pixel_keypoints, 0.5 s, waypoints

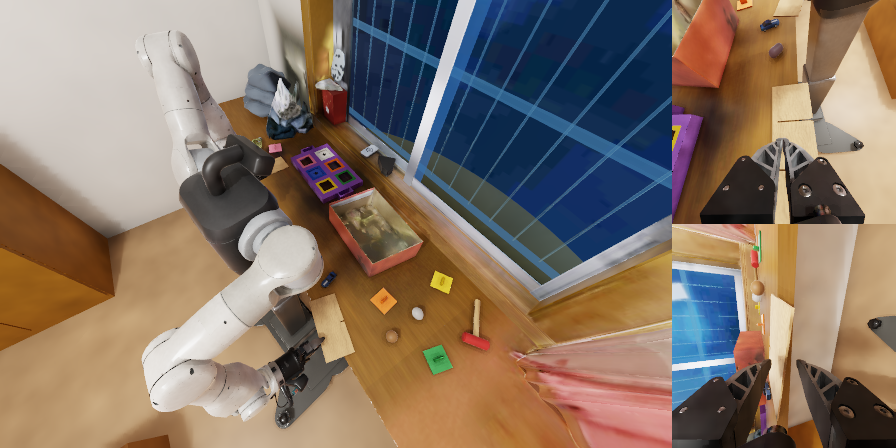R -58 394 833, 76 -31 57, -22 69 68, 36. L -315 -99 1049, 36 77 53, -83 52 -20, 0. Camera 913, 0 -58 -82

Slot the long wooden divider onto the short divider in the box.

R456702508487668520486671491 L411429500
